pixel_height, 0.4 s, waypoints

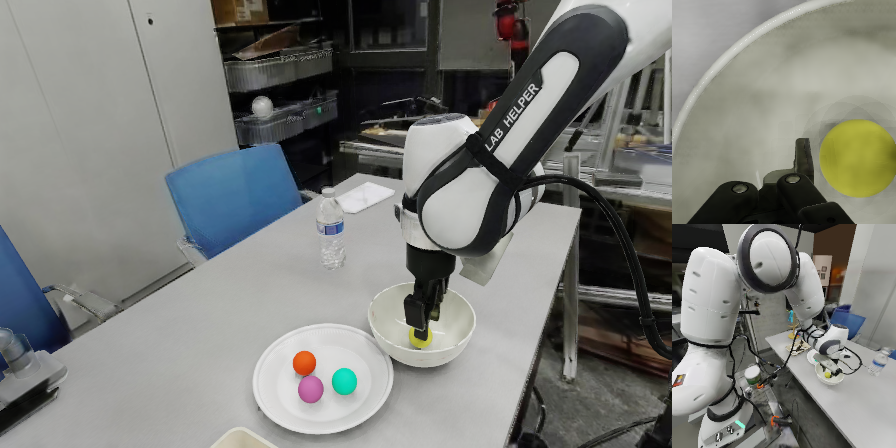R 123 463 528, -1 100 0, -55 0 -84, 51. Camera 519, -3 45 89, 100 7 0

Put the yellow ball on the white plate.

R422335032500501499500
